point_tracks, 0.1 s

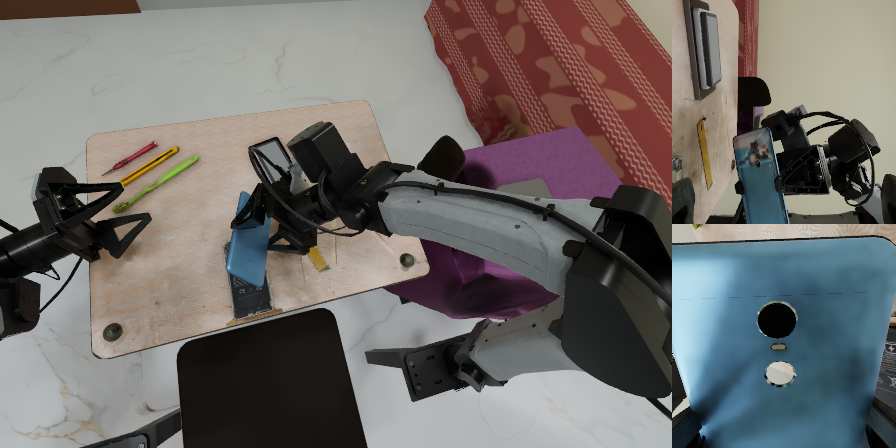R -132 14 522, -84 33 42, 54 49 68, 72. L -314 -27 484, 82 -48 33, 11 -42 -90, 91. Camera 614, 12 -37 -92
0: (315.1, 206.5, 0.471)
1: (233.8, 218.6, 0.491)
2: (274.1, 245.5, 0.554)
10: (39.2, 246.1, 0.445)
11: (108.8, 187.1, 0.434)
12: (143.7, 222.0, 0.534)

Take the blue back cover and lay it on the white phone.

0: (304.9, 218.8, 0.462)
1: (245.2, 245.4, 0.523)
2: (291.8, 258.8, 0.564)
10: (17.7, 246.4, 0.447)
11: (82.2, 179.6, 0.441)
12: (122.5, 217.6, 0.540)
